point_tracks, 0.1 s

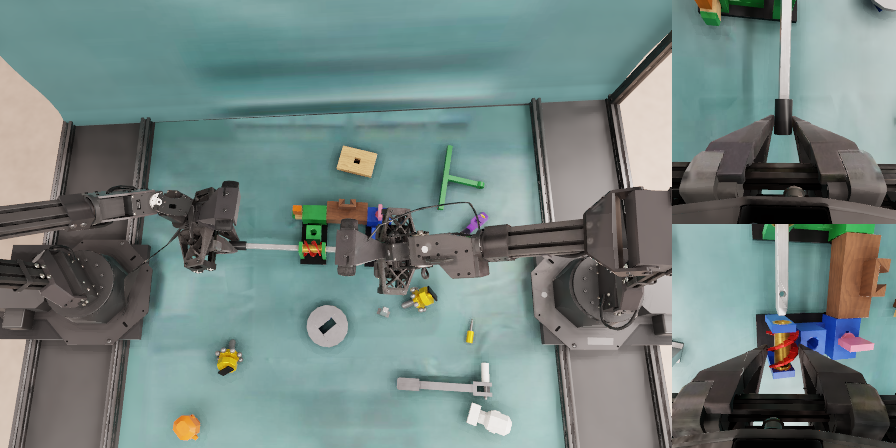R 87 52 1009, -22 6 97, 5 -100 7, 30. L -196 39 1012, 51 38 77, -2 90 -43, 17. Camera 1039, -1 -28 -96
0: (402.8, 250.4, 0.892)
1: (380.7, 263.9, 1.007)
2: (381.9, 237.9, 1.011)
10: (188.2, 220.1, 0.919)
11: (232.7, 253.0, 1.004)
12: (234.7, 235.5, 1.020)

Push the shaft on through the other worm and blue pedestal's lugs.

0: (402.7, 250.4, 0.892)
1: (380.9, 258.5, 1.008)
2: (381.7, 243.4, 1.010)
10: (190.8, 220.8, 0.920)
11: (235.1, 252.6, 1.006)
12: (236.9, 237.3, 1.019)
